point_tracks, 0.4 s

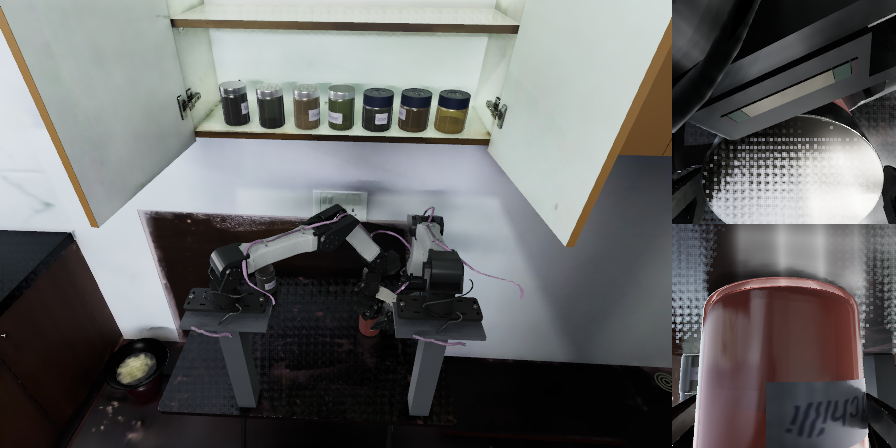R 131 340 1386, -81 50 29, 6 57 -82, 78. L 118 296 1355, -1 81 59, -36 54 -76, 89. Camera 1141, 0 -81 -58
0: (400.9, 303.4, 1.351)
1: (370.5, 307.8, 1.426)
2: (374.1, 328.7, 1.346)
10: (371.6, 283.3, 1.285)
11: (364.8, 319.1, 1.314)
12: (373.8, 297.1, 1.397)

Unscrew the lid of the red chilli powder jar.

0: (400.9, 303.4, 1.351)
1: (371.2, 312.0, 1.409)
2: (373.3, 324.0, 1.363)
10: (371.7, 283.5, 1.285)
11: (367.1, 314.8, 1.330)
12: (372.6, 301.1, 1.382)
